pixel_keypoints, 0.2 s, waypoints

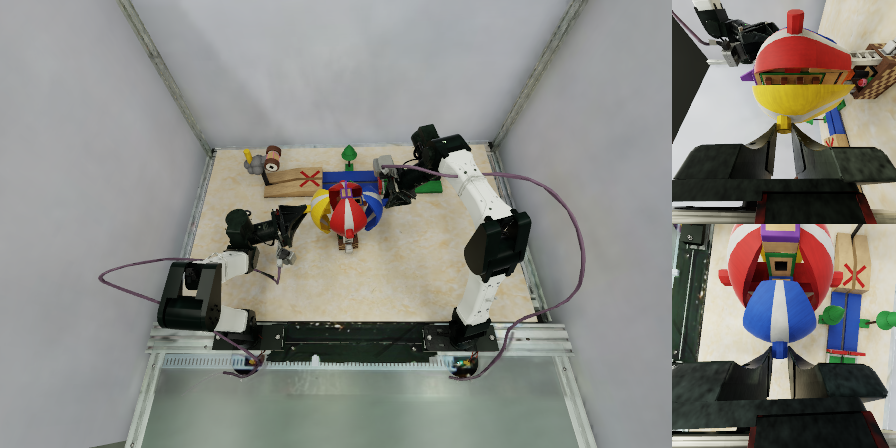R 146 -67 899, -73 39 55, -9 -87 49, 22. L -93 -37 898, 96 -25 10, 4 49 87, 22. Camera 972, -4 -49 -87

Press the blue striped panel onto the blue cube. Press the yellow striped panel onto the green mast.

R586436499550470505549461493 L427496500469483490467478511
